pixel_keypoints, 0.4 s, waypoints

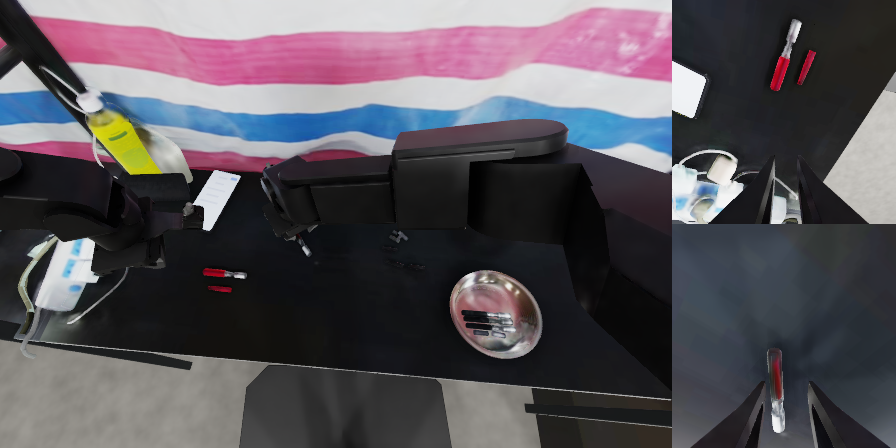R -74 14 609, 0 48 88, 85 -46 25, 32. L -280 54 470, 0 50 87, 24 84 -48, 17. Base. Camera 556, 0 -50 -87

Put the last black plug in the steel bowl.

R455467502450525499474506502 L273493500323569498324534503 B500500500
